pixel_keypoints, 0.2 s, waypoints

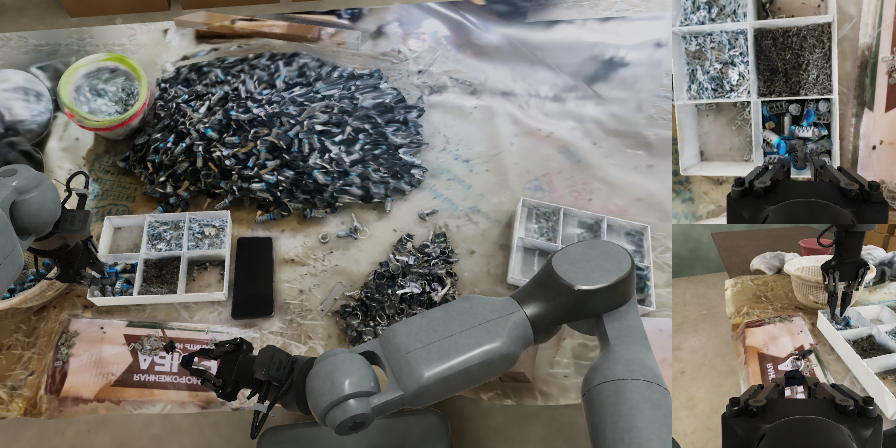R -237 225 808, -82 5 57, 25 -86 44, 21. L -447 104 939, 0 46 89, 1 89 -46, 22. Camera 931, 0 -46 -89

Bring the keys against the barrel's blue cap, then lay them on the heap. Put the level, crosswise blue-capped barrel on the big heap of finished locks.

R408718500354715506359697494 L237546505265597506269569503
